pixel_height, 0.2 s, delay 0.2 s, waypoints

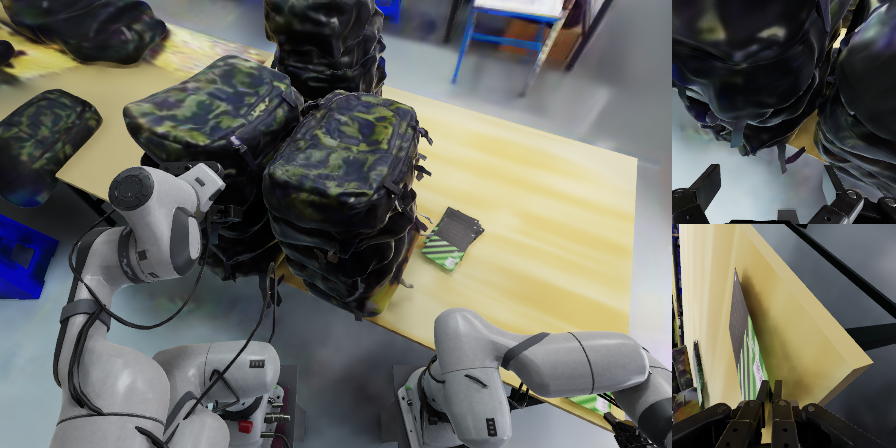R 799 1216 74, -18 57 80, 11 82 -56, 7. L -293 730 473, 3 90 44, 100 -3 -1, 88. Camera 1250, -1 85 53, 100 1 0

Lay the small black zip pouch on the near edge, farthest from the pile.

R612419034499500499493
